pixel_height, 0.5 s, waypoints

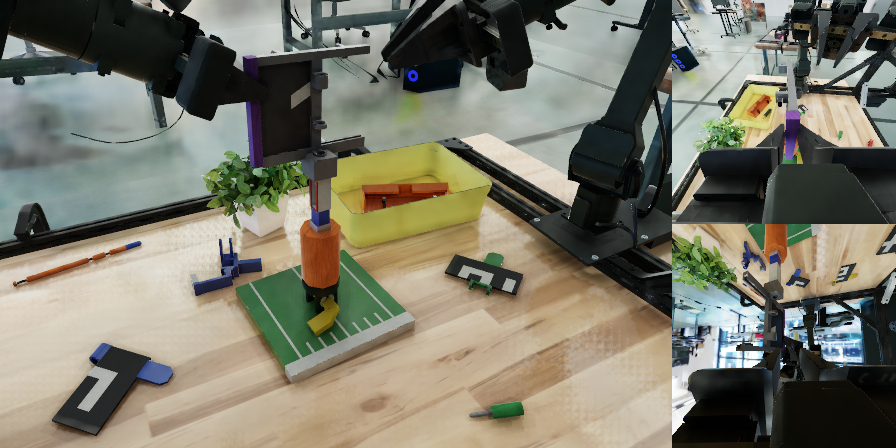R 55 121 462, -89 43 -12, 13 1 -99, 20. L -80 151 457, 75 49 44, 52 -2 -85, 12. Camera 452, 0 55 83, 100 0 0

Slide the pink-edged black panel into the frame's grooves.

R396055331500500500501 L252090300500500500516
